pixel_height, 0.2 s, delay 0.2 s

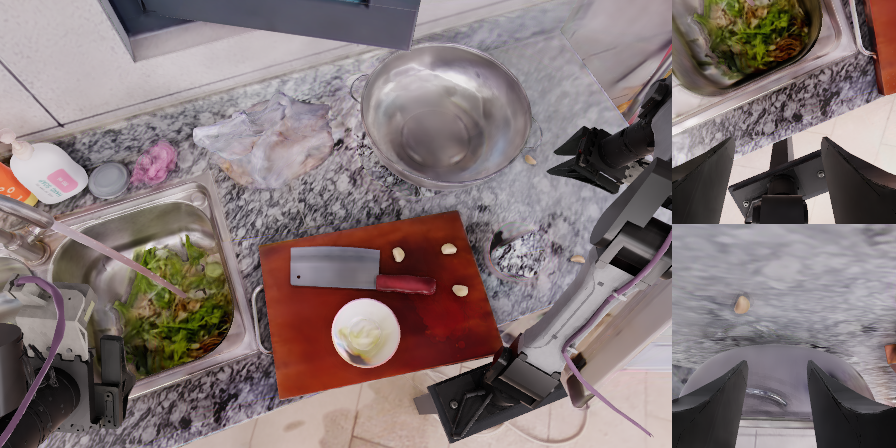R 434 774 460, -23 96 14, -43 3 -90, 44. L -285 587 49, 4 82 58, 100 1 -8, 64. Camera 859, 0 92 39, 100 0 0

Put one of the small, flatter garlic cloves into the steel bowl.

R539159026498516505499 L102377272500500500500
